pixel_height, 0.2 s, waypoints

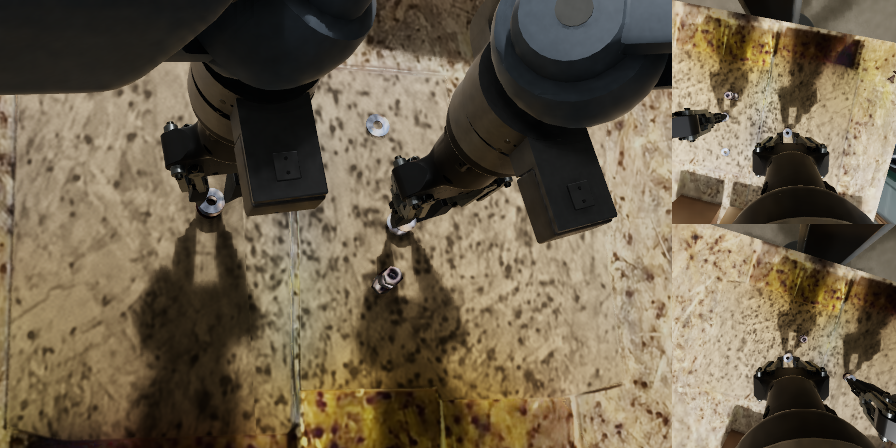R 235 676 255, 0 100 0, -95 0 -32, 20. L 69 674 258, 0 100 0, -98 0 -21, 21. Camera 700, 23 91 33, 97 -25 0

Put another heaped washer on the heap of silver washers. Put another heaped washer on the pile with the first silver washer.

R407219023500500500487 L213198025499499500487
